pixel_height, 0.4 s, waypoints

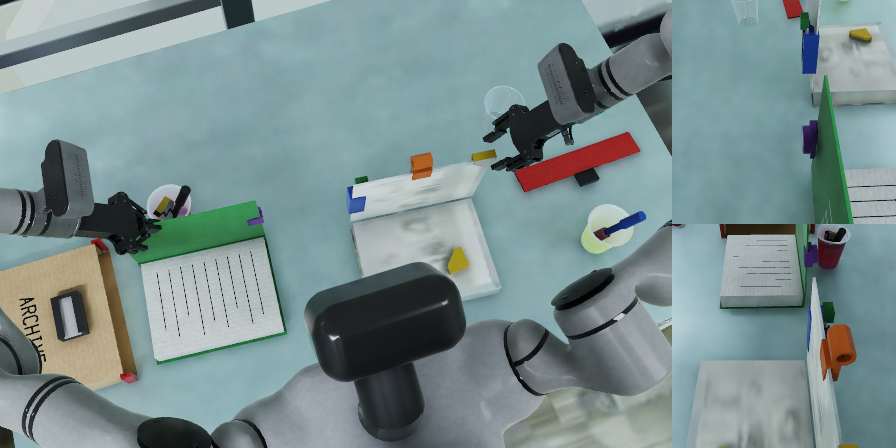R 243 967 490, -57 82 -8, -20 -5 98, 42. L -271 995 378, 62 76 20, 23 7 -97, 3. Camera 1194, 0 93 36, 100 0 0

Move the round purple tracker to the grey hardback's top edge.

R468136307503499501501 L152226199499500501497
